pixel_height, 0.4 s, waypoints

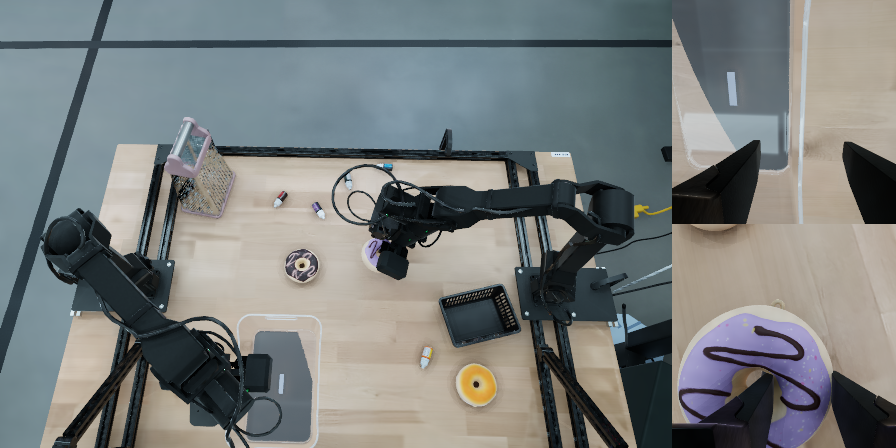R 113 957 378, -40 91 6, 28 6 96, 29. L -195 889 90, 8 100 0, -100 8 3, 42. Camera 1034, 0 91 41, 100 0 0

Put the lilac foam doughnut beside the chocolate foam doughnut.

R348233071500500483486 L229376145500500500501
